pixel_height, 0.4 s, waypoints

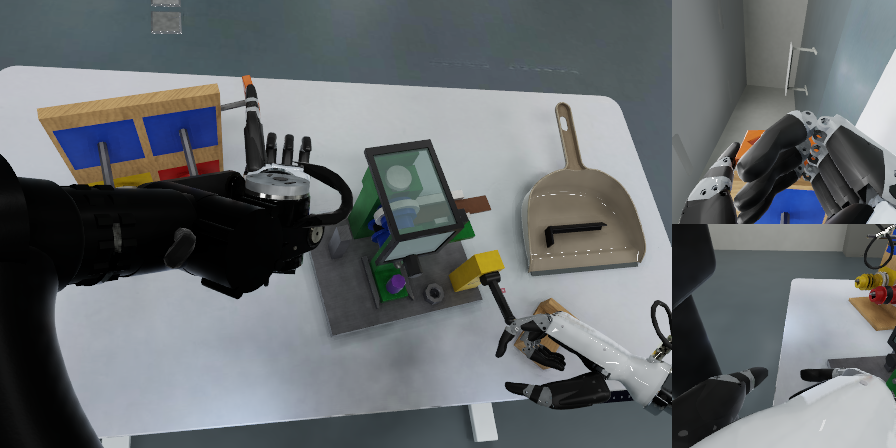R 313 577 82, -92 35 -18, -19 1 98, 29, tips -33 99 196, -38 153 215, -44 110 161, -64 116 153, -85 122 146. L -8 535 383, -39 2 92, 10 99 2, 78, tips 38 88 191, 40 194 202, 46 120 151, 68 124 144, 89 128 137. Camera 762, 16 90 40, 98 -18 0

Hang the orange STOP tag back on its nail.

R506369185500500500505t500501500i500499500 L244118222500500500485t500499500i500501500l500500500
